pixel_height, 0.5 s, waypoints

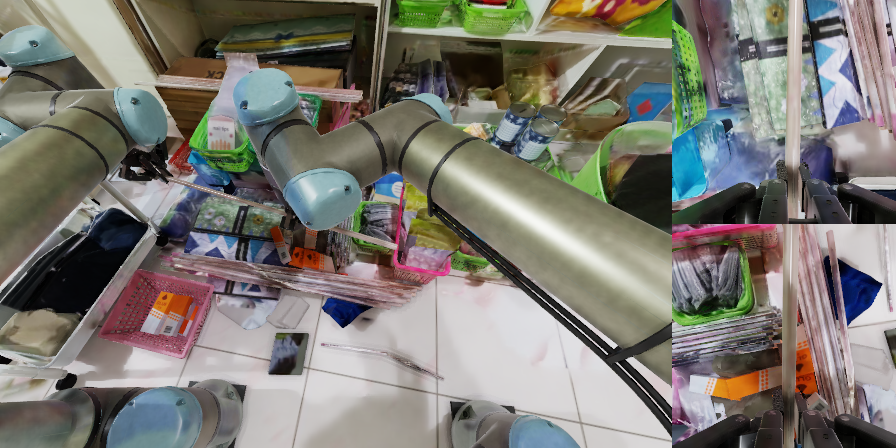R -81 502 316, 2 100 7, -34 8 -94, 11. L -437 501 445, 3 100 8, -34 8 -94, 11. Camera 750, -3 86 52, 100 3 0

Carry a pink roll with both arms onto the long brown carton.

R311136347520491494490 L159109350519491495490
